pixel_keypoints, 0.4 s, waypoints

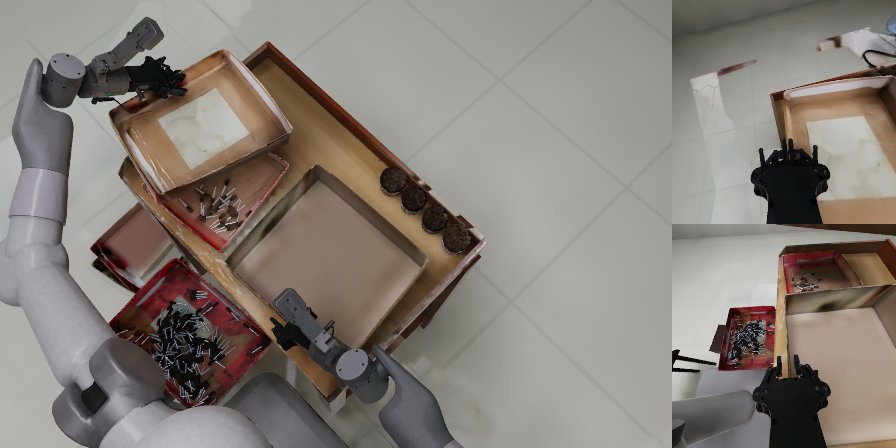R -105 183 1273, -59 -27 76, 66 -70 26, 23. L -320 -301 1329, 62 -22 75, 55 81 -22, 3. Camera 1351, 0 -33 -95

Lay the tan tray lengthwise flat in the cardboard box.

R502704453456677456473647457 L294284500346284501342276500
